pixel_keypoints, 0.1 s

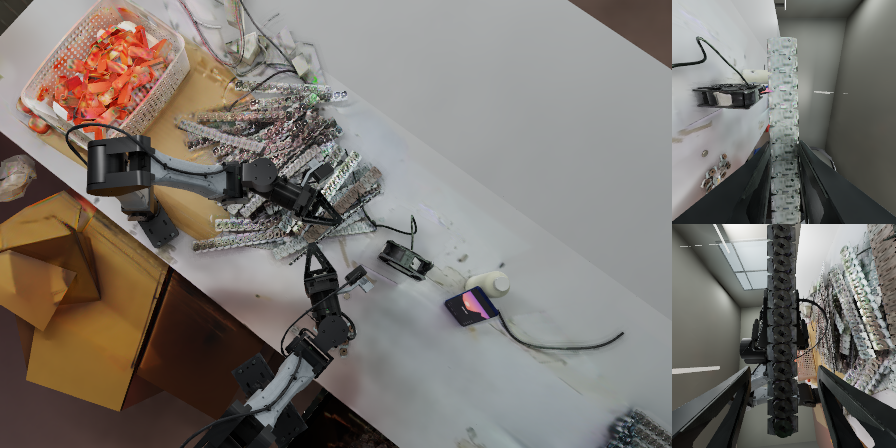R -47 59 1119, -23 -95 20, -5 21 98, 69. L -2 -10 1136, 89 45 0, 9 -16 -98, 30. Camera 1323, 0 -16 -99

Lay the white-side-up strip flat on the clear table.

R490617494478529494479537489 L448455490499493495498496470
